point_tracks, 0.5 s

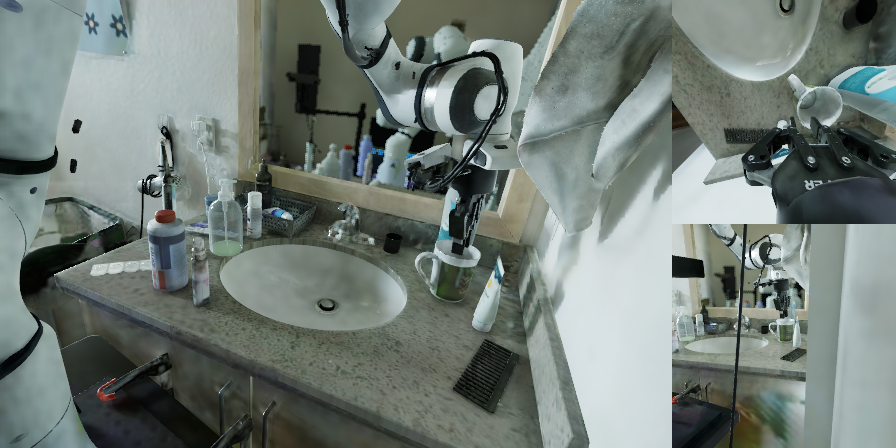R 242 40 666, -1 91 42, 58 -34 74, 33. Camera 409, 10 -92 -39
0: (471.9, 185.2, 0.616)
1: (456.8, 250.0, 0.646)
2: (465.5, 239.5, 0.686)

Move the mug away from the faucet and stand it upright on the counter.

0: (469.3, 181.7, 0.616)
1: (452.5, 246.3, 0.648)
2: (461.0, 236.0, 0.688)
